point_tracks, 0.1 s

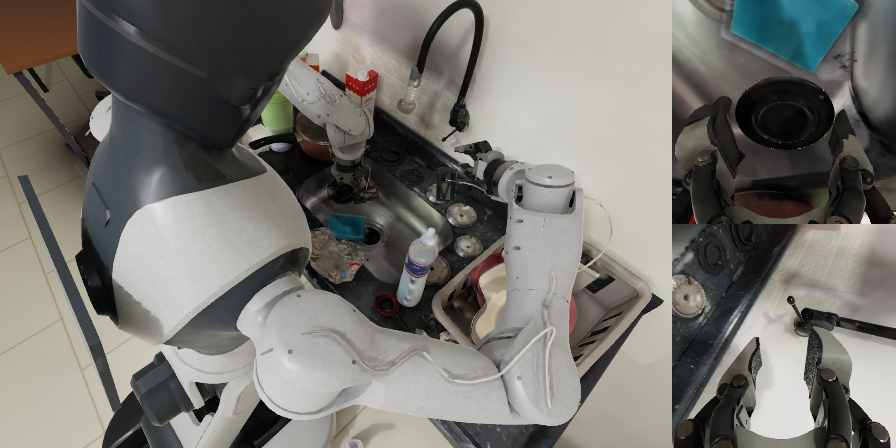R 296 -159 811, -28 -45 85, -12 -86 -50, 38. L 20 -94 1046, -5 57 82, -91 31 -27, 76. Camera 777, 1 -59 -81
0: (497.8, 172.6, 0.709)
1: (462.2, 167.5, 0.825)
2: (463.8, 143.7, 0.796)
10: (345.5, 164.3, 0.948)
11: (328.2, 197.3, 1.034)
12: (357.0, 188.2, 1.059)

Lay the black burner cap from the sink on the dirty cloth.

0: (497.8, 172.6, 0.709)
1: (462.2, 167.6, 0.825)
2: (463.8, 143.7, 0.796)
10: (346.0, 163.0, 0.891)
11: (335.0, 196.2, 0.982)
12: (352.6, 190.7, 0.996)
